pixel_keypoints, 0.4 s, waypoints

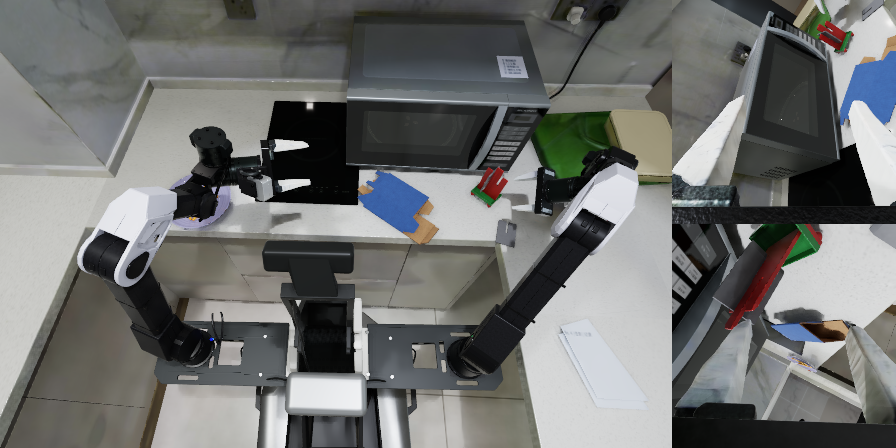R 470 -75 918, -49 2 87, -12 99 -9, 71. L -75 -124 755, 98 -12 18, 0 84 54, 77. Camera 888, -2 -49 -87

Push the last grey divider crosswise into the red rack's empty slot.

R725455492676439497683495502 L408421500466446502464379498
